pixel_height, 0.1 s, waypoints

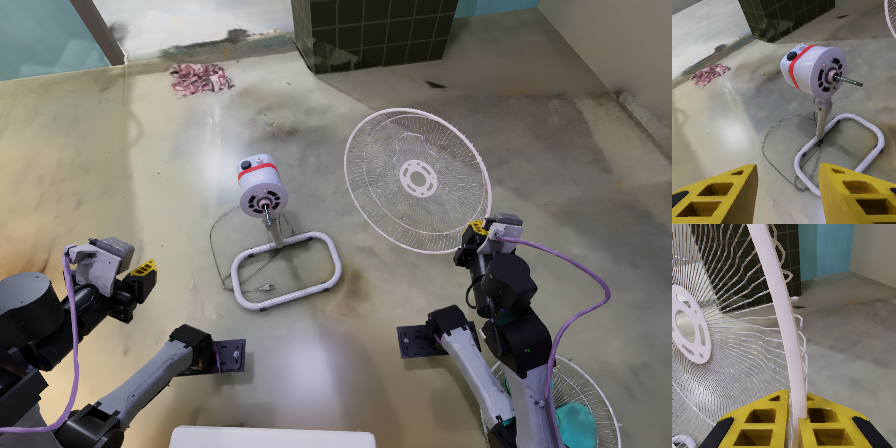R 281 621 341, 11 19 98, 99 8 -12, 2. L -337 534 230, 24 43 87, 91 22 -36, 35. Camera 1088, -1 87 49, 100 1 0

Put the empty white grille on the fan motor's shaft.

R463220485502475494498 L138261553500501500501
